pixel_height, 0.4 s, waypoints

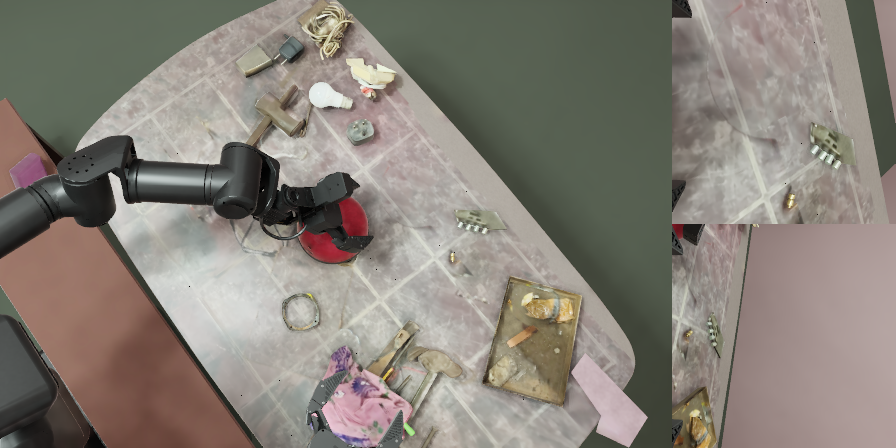R 74 1217 16, 56 26 79, 81 1 -58, 108. L 67 1407 371, 66 74 16, 24 0 -97, 108. Camera 1476, 0 97 24, 100 0 0

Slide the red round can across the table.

L364215042501499501500
